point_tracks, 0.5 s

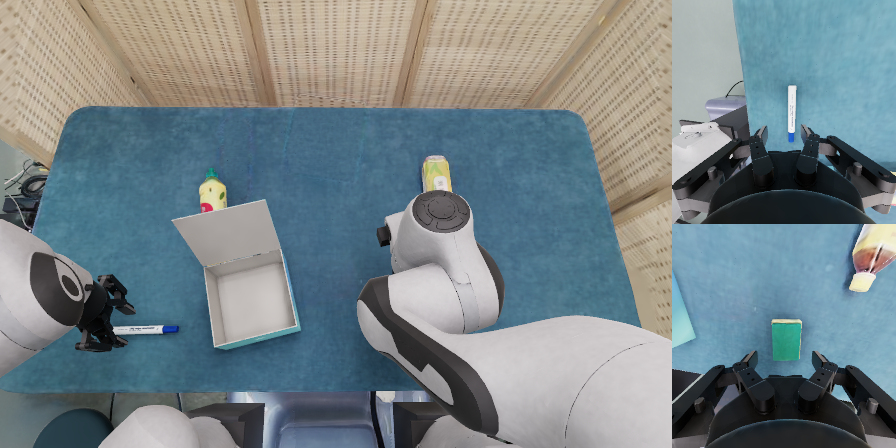R 138 134 756, 3 46 89, 97 -24 9, 85. L -411 196 738, 12 55 83, -5 -83 56, 53. Camera 856, 1 -36 -93
0: (415.0, 270.5, 0.650)
1: (380.6, 298.8, 0.751)
2: (430.9, 285.3, 0.761)
10: (81.3, 302.0, 0.639)
11: (128.0, 307.7, 0.759)
12: (118.1, 344.5, 0.718)

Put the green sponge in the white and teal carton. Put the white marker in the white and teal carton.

0: (419.0, 274.3, 0.668)
1: (385.0, 303.4, 0.767)
2: (434.4, 290.7, 0.777)
10: (80.0, 302.8, 0.640)
11: (127.0, 308.7, 0.760)
12: (116.6, 345.5, 0.719)
